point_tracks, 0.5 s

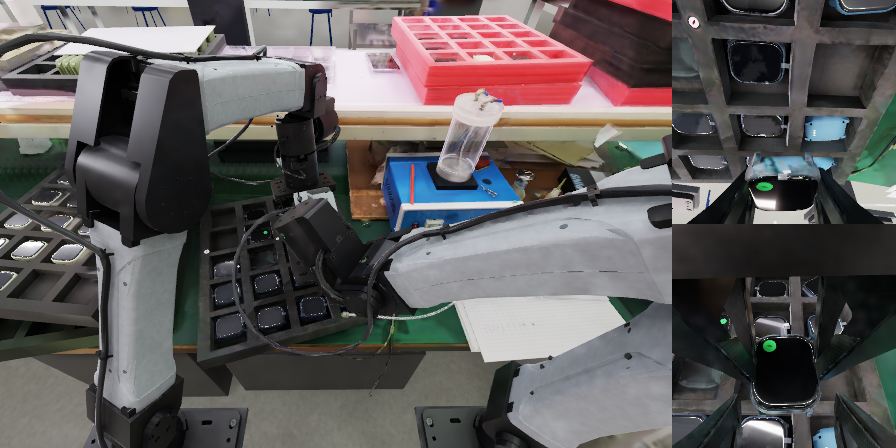R -41 31 525, -26 -19 95, 95 -22 22, 55. L -51 4 540, 7 85 52, 95 -22 24, 37. Camera 516, 1 -69 -72
0: (329.6, 262.8, 0.412)
1: (292.8, 246.5, 0.517)
2: (333.4, 236.6, 0.533)
10: (299.9, 164.3, 0.477)
11: (323.4, 222.9, 0.547)
12: (293.4, 229.9, 0.533)

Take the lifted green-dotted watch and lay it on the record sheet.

0: (328.1, 259.2, 0.417)
1: (290.8, 244.2, 0.521)
2: (331.4, 233.8, 0.539)
10: (300.0, 164.2, 0.478)
11: (321.6, 223.3, 0.546)
12: (295.4, 229.4, 0.534)
